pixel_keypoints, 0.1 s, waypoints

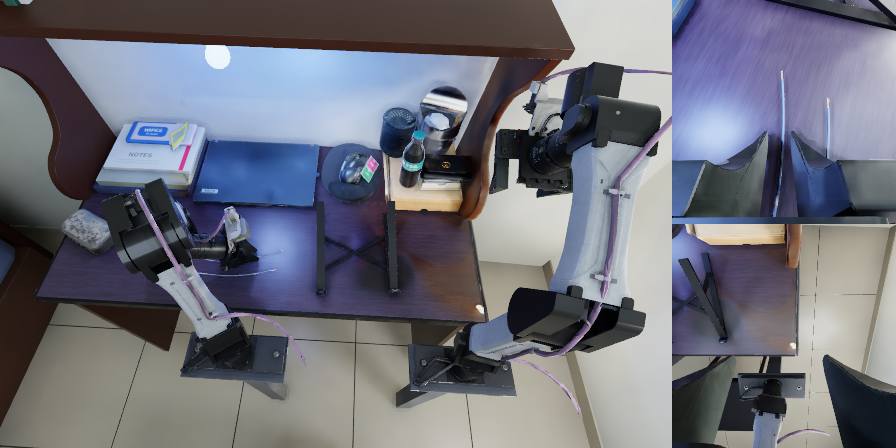R 340 -68 669, 1 6 100, 100 7 -1, 87. L -214 77 927, 84 3 54, 29 82 -49, 22. Camera 854, 1 -52 -86

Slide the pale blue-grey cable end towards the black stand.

L371544498419552506417542495
